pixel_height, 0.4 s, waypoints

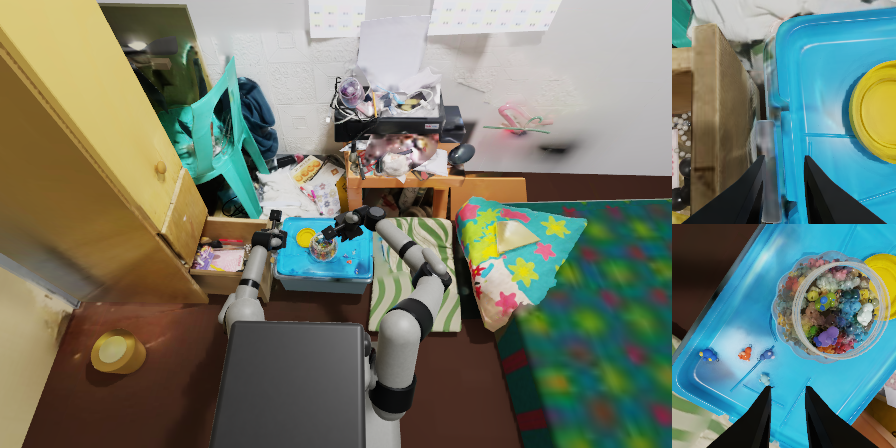R 21 1164 687, -27 96 -3, -54 -13 83, 21. L -233 1256 745, 7 83 56, 99 1 -13, 24. Camera 1327, 0 84 54, 100 0 0

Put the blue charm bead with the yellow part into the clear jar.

R354245135509441483509 L279236073502501499501
